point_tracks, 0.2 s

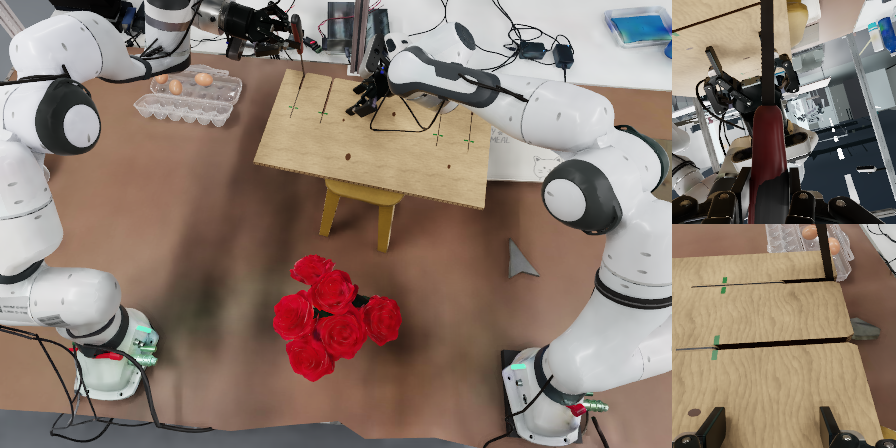R 45 -324 1206, -63 18 75, 26 -86 43, 71. L -93 -442 1089, 96 27 6, 25 -95 16, 30. Camera 1196, 2 -44 -90
0: (385.7, 82.6, 1.116)
1: (348.9, 114.3, 1.187)
2: (357.4, 88.7, 1.226)
10: (248.0, 24.0, 1.082)
11: (299.7, 29.6, 1.093)
12: (294.2, 48.1, 1.085)

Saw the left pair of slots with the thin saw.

0: (385.6, 85.7, 1.130)
1: (349.3, 117.2, 1.200)
2: (357.4, 91.8, 1.239)
10: (248.3, 22.0, 1.082)
11: (298.4, 32.8, 1.092)
12: (296.2, 40.4, 1.089)
